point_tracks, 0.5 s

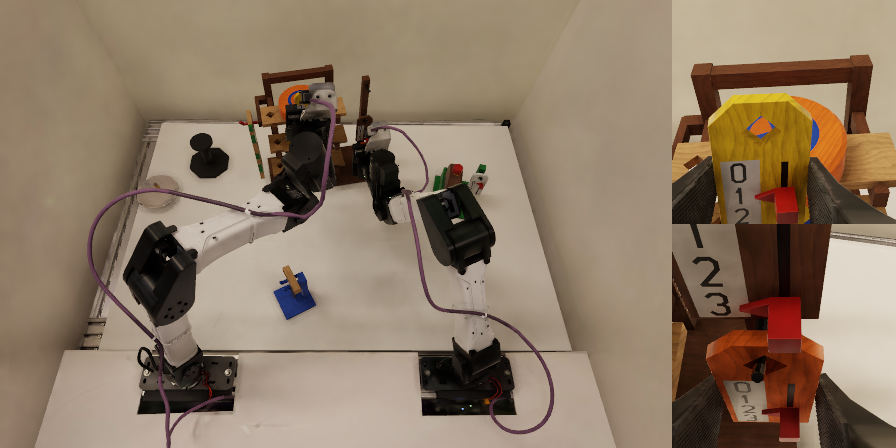R 75 -194 1112, -21 -75 63, 98 -17 12, 40. L -63 -235 815, -17 -92 35, 98 -12 16, 40. Camera 964, 1 -50 -86
0: (374.8, 183.5, 1.036)
1: (352.6, 155.1, 1.108)
2: (373.7, 151.9, 1.115)
10: (313.8, 159.2, 0.773)
11: (319.7, 106.6, 0.820)
12: (290.2, 108.8, 0.811)

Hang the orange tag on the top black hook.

0: (377.1, 186.3, 1.022)
1: (354.7, 157.7, 1.094)
2: (375.0, 154.4, 1.101)
10: (313.7, 159.2, 0.773)
11: (319.3, 106.7, 0.820)
12: (290.6, 108.8, 0.811)
